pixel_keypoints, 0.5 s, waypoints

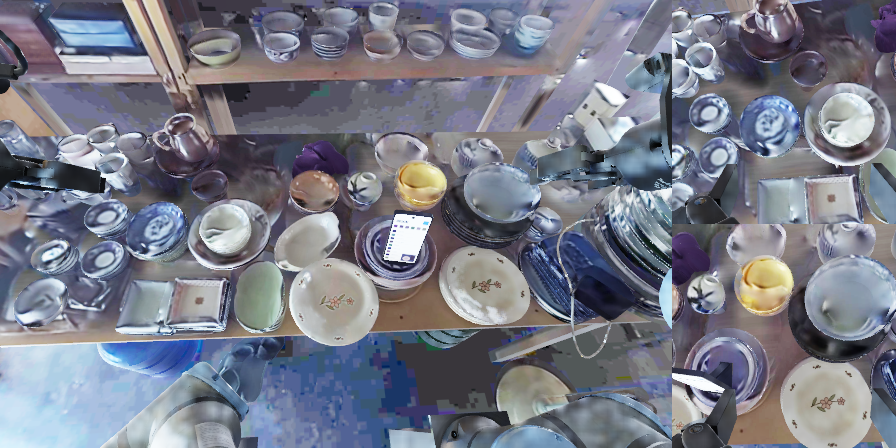R 329 -64 467, -12 8 99, 99 6 11, 88. L -359 -55 425, -4 1 100, 100 9 4, 87. Camera 751, 3 -53 -85

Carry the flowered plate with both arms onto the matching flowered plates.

R831510583709493540751526567 L273515575369523553300472553
